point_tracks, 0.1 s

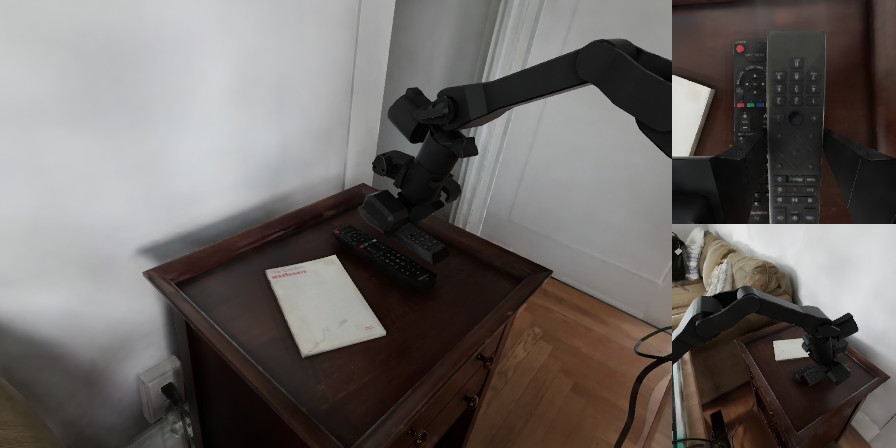R 108 6 753, -28 68 68, 74 -30 61, 43. Camera 442, 7 -86 -51
0: (427.8, 175.3, 0.672)
1: (386.4, 233.3, 0.734)
2: (410.0, 222.3, 0.772)

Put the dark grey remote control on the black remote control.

0: (421.4, 177.2, 0.664)
1: (382.3, 234.7, 0.729)
2: (402.1, 225.4, 0.761)
